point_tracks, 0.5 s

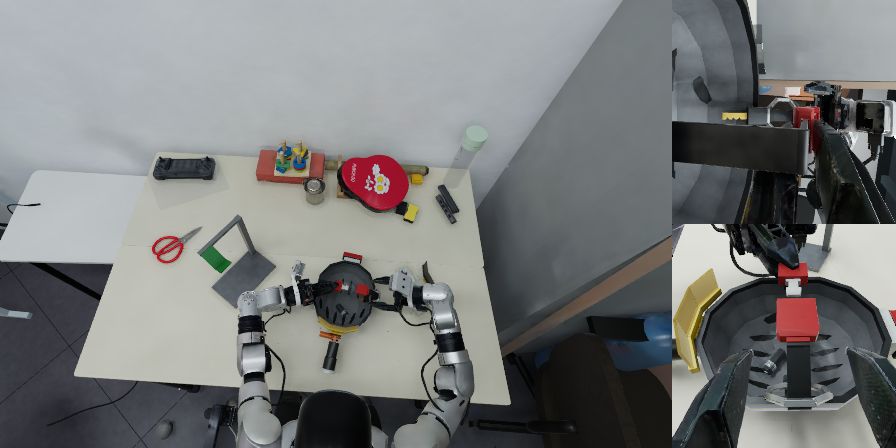R 100 182 939, -90 3 43, 21 -85 49, 57. L -5 168 953, 96 -19 21, 9 -49 -87, 11. Camera 1061, 2 -49 -87
0: (419.1, 295.0, 0.888)
1: (371.5, 306.3, 0.920)
2: (376.0, 279.0, 0.958)
10: (290.2, 296.8, 0.928)
11: (334.5, 284.3, 0.940)
12: (333.5, 288.1, 0.967)

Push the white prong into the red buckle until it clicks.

0: (410.3, 287.2, 0.855)
1: (366.8, 301.6, 0.911)
2: (371.0, 278.1, 0.944)
10: (290.2, 296.8, 0.928)
11: (334.3, 284.9, 0.945)
12: (333.7, 287.5, 0.962)
